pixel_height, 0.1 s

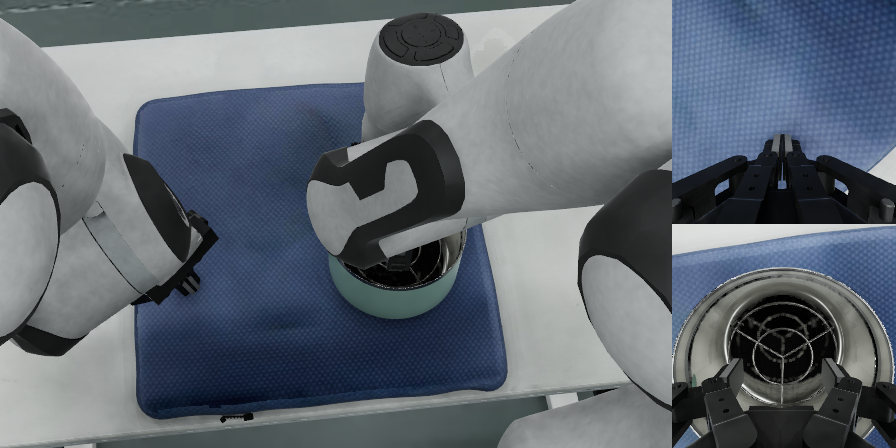R 67 883 479, 0 100 -1, -3 -1 -100, 65. L -176 940 445, 22 98 3, -64 17 -75, 1. Camera 984, 0 87 49, 100 0 0

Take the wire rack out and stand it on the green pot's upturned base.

R396237088500500500499 L186284039499500501499
